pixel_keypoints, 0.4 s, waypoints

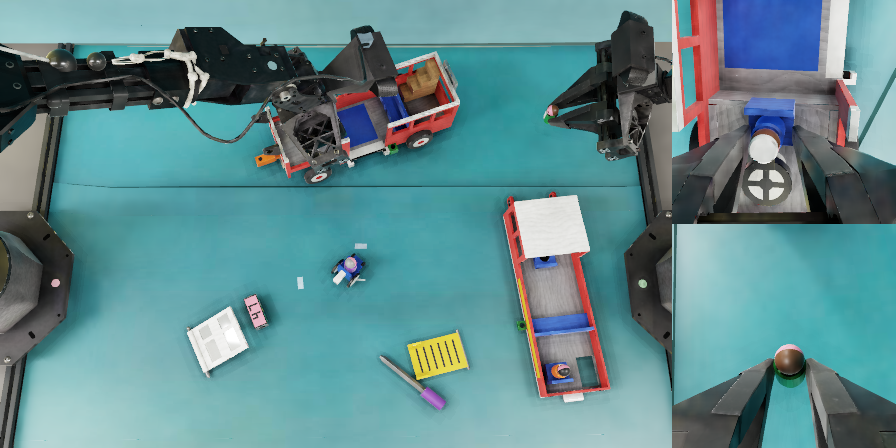R 303 -153 821, -73 11 67, 10 -96 26, 16. L -18 -133 819, 22 11 97, 37 91 -19, 22. Camera 809, -1 -29 -96

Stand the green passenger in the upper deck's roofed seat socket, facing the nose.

R754429392662431422669413419 L462314500492374500481337499
